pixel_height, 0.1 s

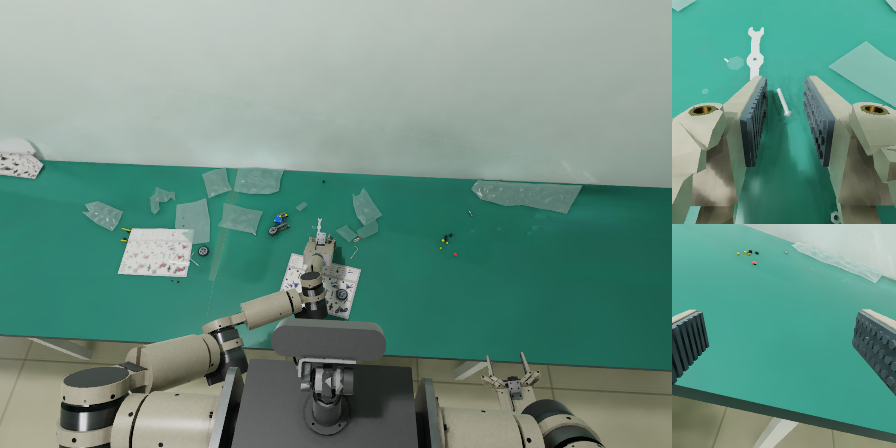R 453 1156 231, 6 35 93, 96 -29 5, 76. L -34 1247 629, 9 68 73, 99 -1 -11, 22. Camera 1274, 0 88 48, 100 0 0

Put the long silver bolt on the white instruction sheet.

L324236021501499501497
